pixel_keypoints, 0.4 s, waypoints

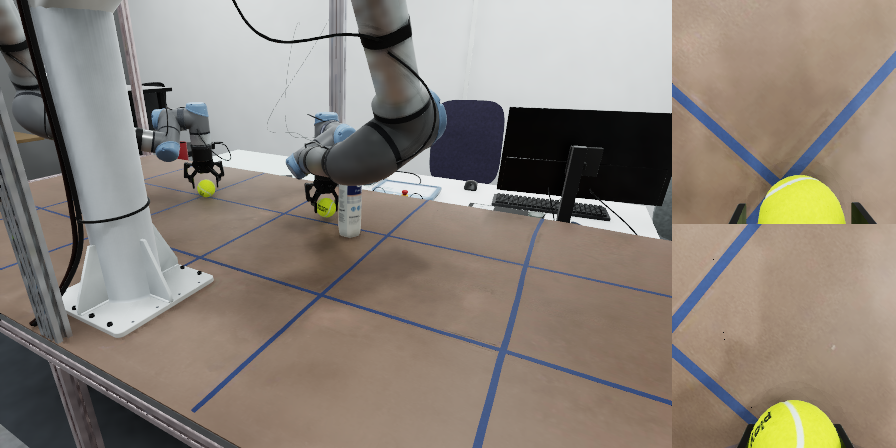R -35 -48 1400, 0 93 37, 98 -8 20, 68. L -517 -144 1621, -1 92 38, 97 -7 21, 87. Camera 520, 1 -93 -38

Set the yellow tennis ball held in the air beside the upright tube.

R489431501473483500504479503 L368407502384449501359451502
